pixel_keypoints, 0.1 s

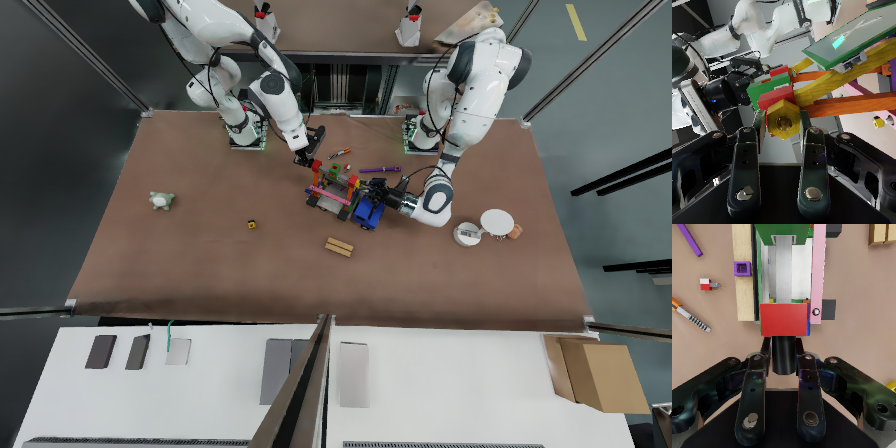R -112 -260 897, 18 35 92, -43 87 -25, 24. L 104 -158 871, -90 -41 15, -13 57 81, 30. Camera 1053, 0 -31 -95

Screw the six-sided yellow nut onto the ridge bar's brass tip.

R464379500477401502471418498 L552460499524451507528434492
